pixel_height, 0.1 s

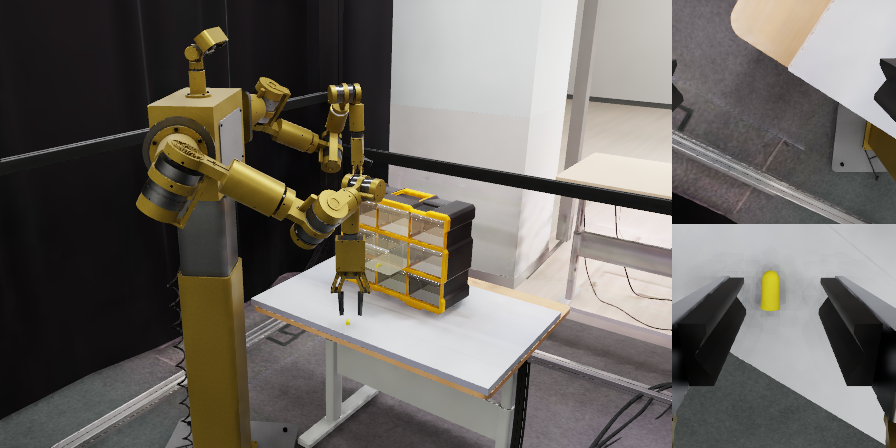R 42 880 1692, 1 100 1, 100 -1 -3, 40. L 81 724 2259, 3 100 -2, -8 -2 -100, 91. Camera 921, 0 34 94, 100 0 0

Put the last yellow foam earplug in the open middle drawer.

R350317020499499501501 L359198197500500500500
